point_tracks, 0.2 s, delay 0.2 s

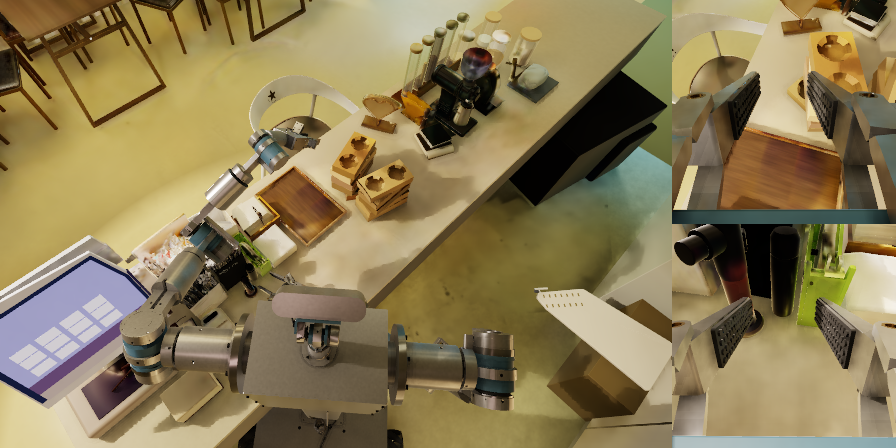R -243 203 1411, -72 -22 66, 56 -74 38, 54. L -86 -298 1393, 34 -20 92, 87 44 -23, 41. Camera 1406, 2 -48 -87
0: (289.1, 292.6, 1.332)
1: (260.7, 289.7, 1.397)
2: (273.9, 273.2, 1.425)
10: (296.6, 139.0, 1.282)
11: (318.9, 142.4, 1.386)
12: (304.0, 135.7, 1.400)

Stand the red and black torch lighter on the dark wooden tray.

0: (282.9, 303.4, 1.312)
1: (252.4, 301.2, 1.369)
2: (265.7, 283.5, 1.401)
10: (296.6, 139.0, 1.282)
11: (319.0, 142.4, 1.385)
12: (304.0, 135.6, 1.400)
